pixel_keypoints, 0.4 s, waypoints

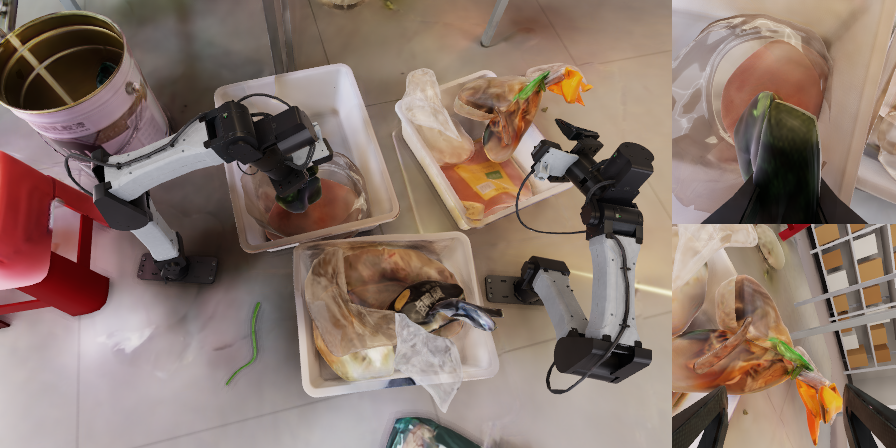R 461 -187 867, -30 -75 59, 27 -66 -70, 69. L -77 -95 853, 32 19 93, 45 83 -32, 22. Camera 1020, 1 -40 -92

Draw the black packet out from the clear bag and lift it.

R746446450690423464719365473 L422380421463406429459395420
